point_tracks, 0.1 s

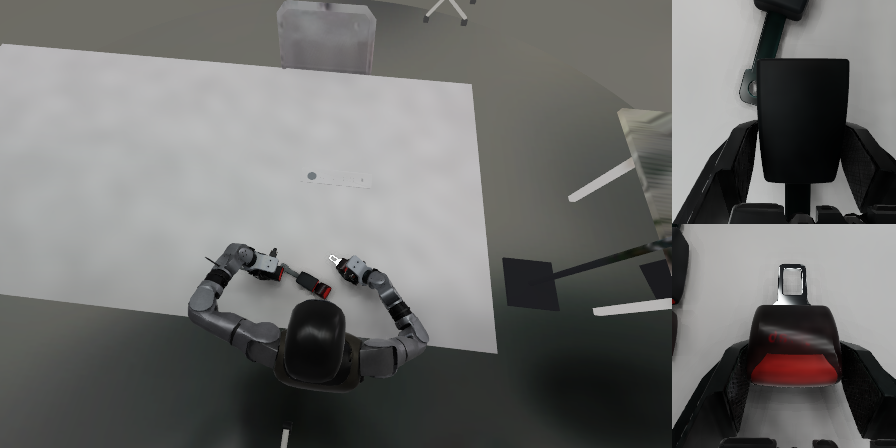R 33 158 1061, -67 -21 71, 58 -75 32, 51. L -229 167 1017, 39 45 80, -24 89 -39, 49. Camera 1066, 1 -38 -93
0: (369.6, 278.6, 0.976)
1: (339.4, 274.9, 1.050)
2: (350.5, 259.5, 1.073)
10: (249.1, 259.5, 0.922)
11: (267.5, 281.3, 1.004)
12: (274.0, 262.5, 1.031)

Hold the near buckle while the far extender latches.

0: (371.6, 273.5, 0.982)
1: (343.4, 268.5, 1.059)
2: (347.1, 261.7, 1.068)
10: (260.2, 252.5, 0.925)
11: (279.6, 268.6, 1.016)
12: (281.9, 261.6, 1.026)
